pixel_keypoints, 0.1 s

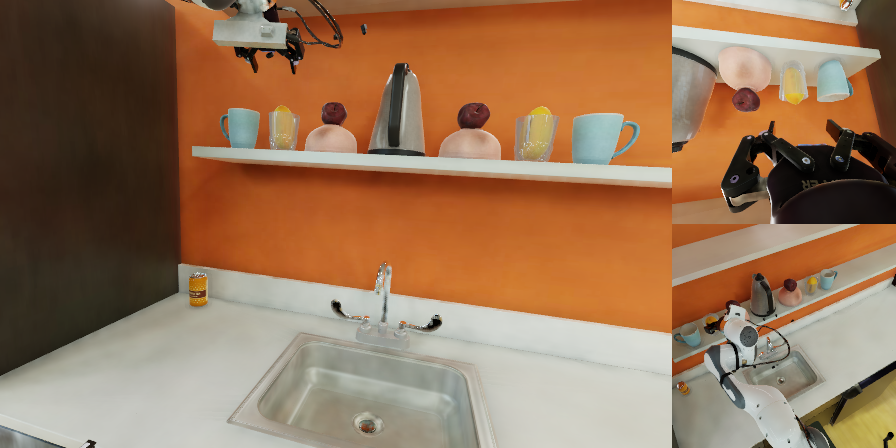R -143 -360 772, 5 37 93, -99 -8 9, 87. Camera 576, 5 -99 -16

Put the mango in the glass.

R427201495462274496417271495
